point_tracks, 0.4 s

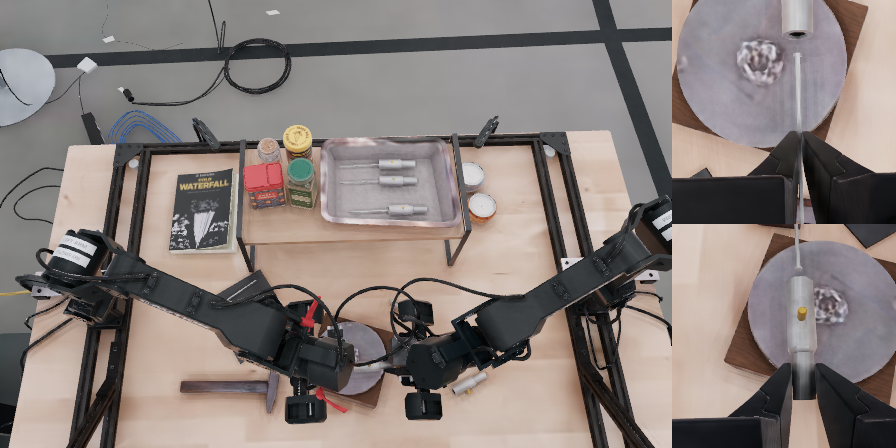R 93 238 924, -59 33 73, -2 -92 40, 12. L -29 241 919, 30 38 88, 4 91 -40, 2. Camera 1046, 0 -42 -91
0: (443.0, 353.6, 0.836)
1: (391.4, 374.4, 0.918)
2: (390.2, 355.4, 0.930)
10: (292.4, 355.3, 0.814)
11: (318.8, 373.6, 0.915)
12: (318.5, 360.4, 0.924)

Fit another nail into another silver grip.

0: (442.9, 353.4, 0.836)
1: (391.1, 370.9, 0.920)
2: (390.4, 358.8, 0.928)
10: (303.7, 355.0, 0.814)
11: (328.5, 372.8, 0.915)
12: (328.1, 360.7, 0.923)
